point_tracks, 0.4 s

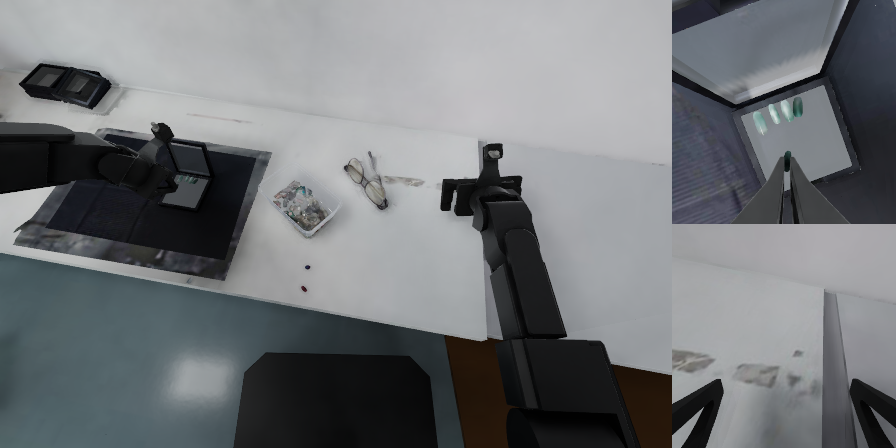R 289 -87 642, 9 -46 88, 99 -3 -12, 99. L -359 -80 651, 18 18 97, 85 46 -25, 4. Base. Camera 580, 2 -47 -88
0: (491.2, 206.6, 0.536)
1: (442.0, 185.0, 0.649)
2: (499.8, 182.4, 0.635)
10: (123.2, 167.2, 0.535)
11: (175.3, 189.5, 0.648)
12: (167.3, 184.7, 0.654)
base: (0.000, 0.000, 0.000)

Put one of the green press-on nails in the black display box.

0: (491.1, 206.6, 0.536)
1: (441.9, 185.0, 0.649)
2: (499.7, 182.4, 0.635)
10: (124.4, 166.7, 0.539)
11: (175.0, 188.5, 0.653)
12: (168.4, 184.5, 0.658)
